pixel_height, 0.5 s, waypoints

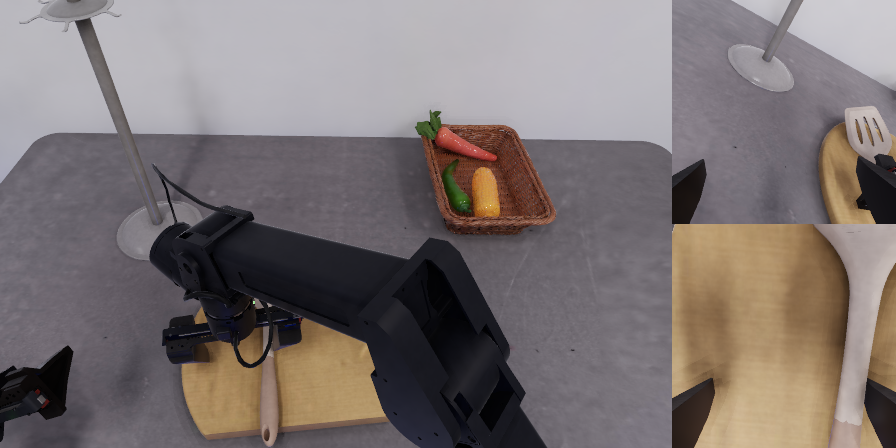R -130 590 343, -4 99 12, 98 2 19, 88. L -340 502 272, 16 30 94, 88 -48 0, 88. Camera 622, 0 71 71, 100 0 0

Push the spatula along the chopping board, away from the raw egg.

R230358030499501501500
